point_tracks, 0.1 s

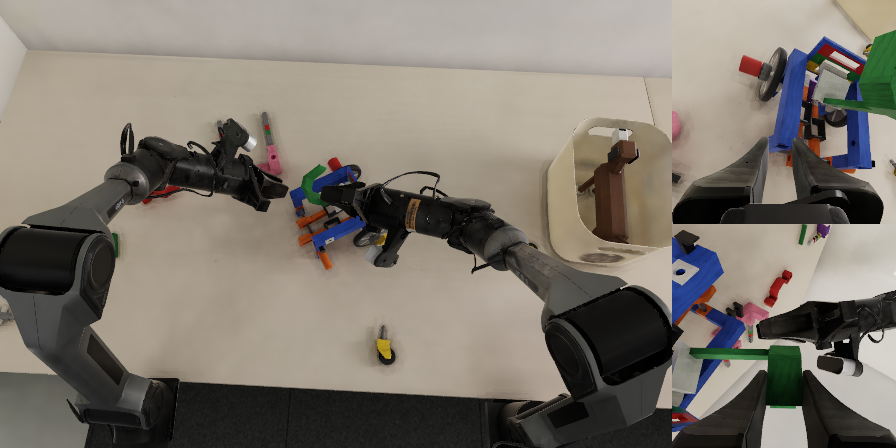R -5 -44 770, -86 -21 46, -45 -11 -89, 24. L -102 -65 847, 73 11 68, 52 55 -65, 17. Camera 878, 0 -37 -93
0: (402.9, 210.9, 0.714)
1: (339.1, 198.3, 0.789)
2: (326.6, 194.1, 0.750)
10: (216.3, 174.7, 0.766)
11: (282.5, 192.2, 0.835)
12: (273.1, 181.6, 0.859)

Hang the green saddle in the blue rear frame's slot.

0: (403.3, 212.8, 0.717)
1: (336.8, 199.5, 0.782)
2: (331.1, 197.5, 0.765)
10: (216.3, 174.8, 0.766)
11: (282.5, 192.4, 0.835)
12: (273.2, 181.8, 0.859)
